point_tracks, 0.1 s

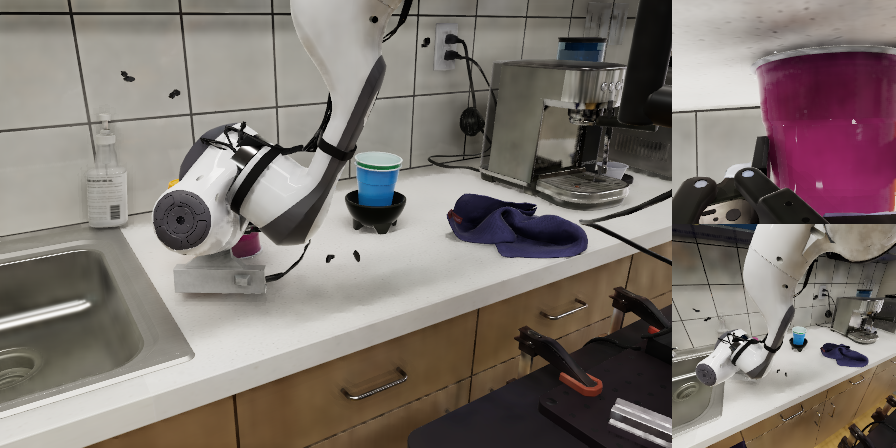R -179 2 945, -1 2 100, -100 0 -1, 73. Camera 385, 0 -94 -35
0: (221.6, 223.4, 0.825)
1: (261.5, 224.8, 0.945)
2: (209.0, 225.0, 0.944)

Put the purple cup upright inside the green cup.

0: (221.7, 221.8, 0.823)
1: (261.6, 223.7, 0.944)
2: (209.1, 223.8, 0.943)
